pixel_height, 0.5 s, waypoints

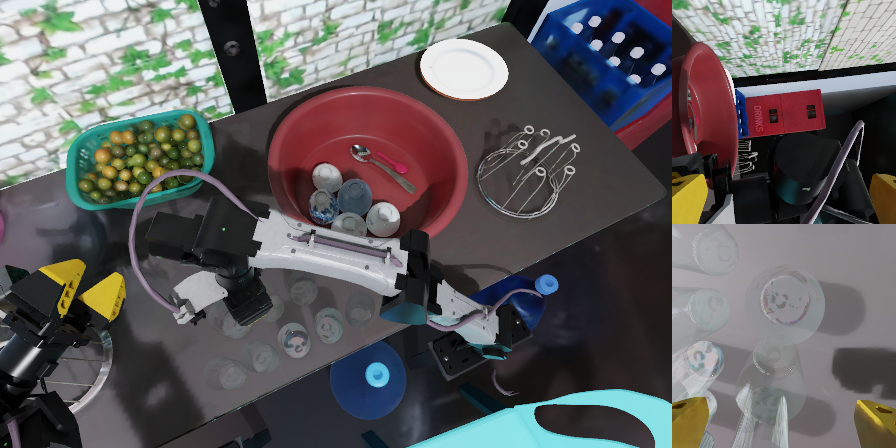R -172 633 152, -18 98 -11, -59 -2 81, 75. L -319 473 136, 51 -6 86, 4 -99 -10, 84. Camera 808, 0 91 41, 100 0 0

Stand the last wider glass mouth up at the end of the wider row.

R237292186501499502499 L096276334500500500501
